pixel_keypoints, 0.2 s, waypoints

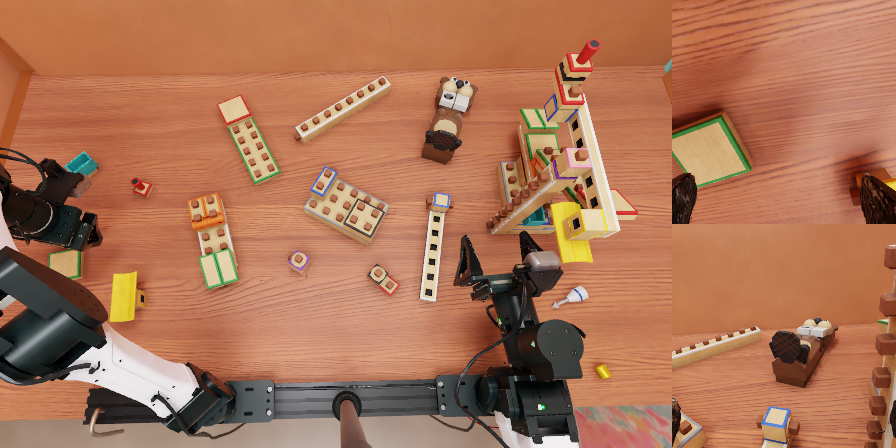R 262 29 635, -11 -92 38, 99 -6 13, 96. L -483 22 718, -1 32 95, 98 17 -5, 82. Camera 796, 0 -34 -94

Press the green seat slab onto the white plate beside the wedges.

R679636500625530500691522500 L178493517257527516200526510
